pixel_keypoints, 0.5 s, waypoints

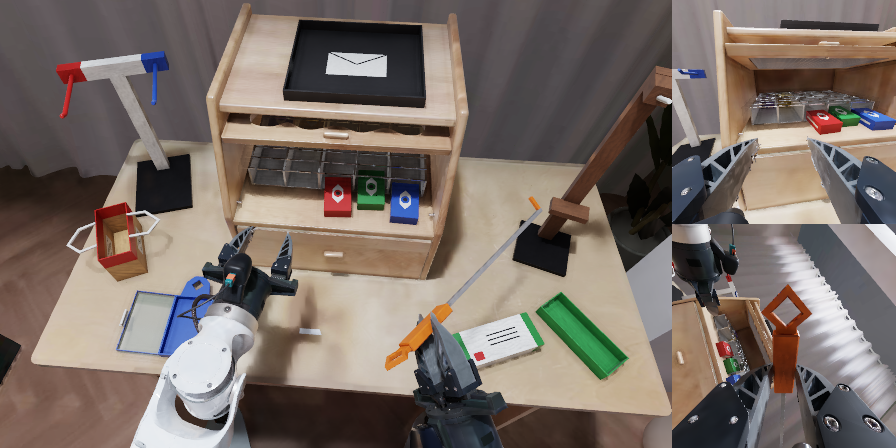R 118 124 546, -34 -92 17, 42 -32 -85, 24. L -115 24 718, 22 -71 67, 98 19 -11, 60. Camera 821, 0 -56 -83

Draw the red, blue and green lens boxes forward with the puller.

R642749505611608497622604536 L447605525483520523441513519
